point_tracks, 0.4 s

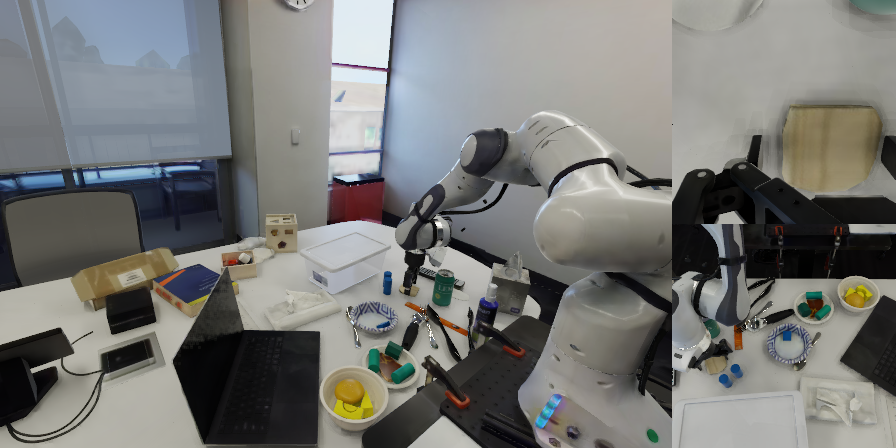R 282 247 1242, -3 93 36, -45 31 -84, 87. Camera 673, 3 -93 -36
0: (414.1, 260.9, 1.198)
1: (413.9, 282.6, 1.287)
2: (406.5, 296.1, 1.197)

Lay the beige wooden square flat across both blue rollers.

0: (413.7, 260.6, 1.199)
1: (413.5, 282.3, 1.287)
2: (405.9, 295.7, 1.197)
